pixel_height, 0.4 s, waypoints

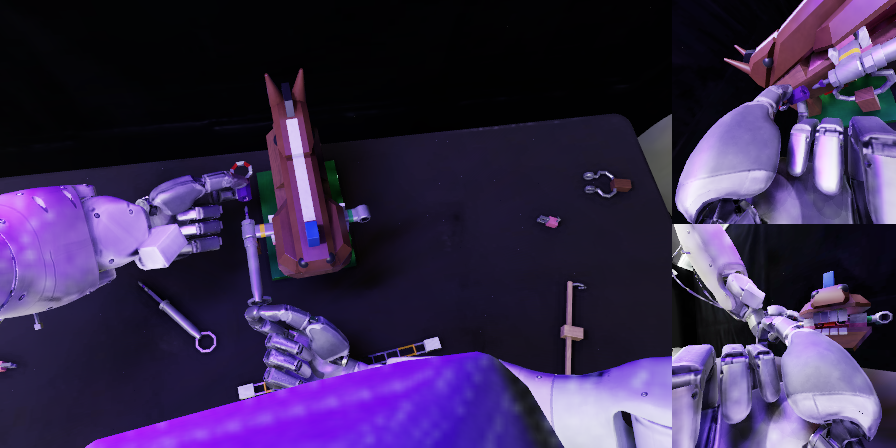R -93 654 194, -52 -76 39, 85 -51 14, 0, tips -41 -88 188, -40 -96 192, -27 -77 97, -7 -80 92, 12 -87 82. L -123 646 359, 93 0 38, -1 100 3, 15, tips -44 79 187, -43 109 193, -27 81 96, -7 82 90, 12 88 79. Camera 798, 0 91 42, 100 0 0

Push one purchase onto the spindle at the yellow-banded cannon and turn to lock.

R259304145500500500500t500500500i500500500 L244186152500500500485t500500500i500500500m500500500
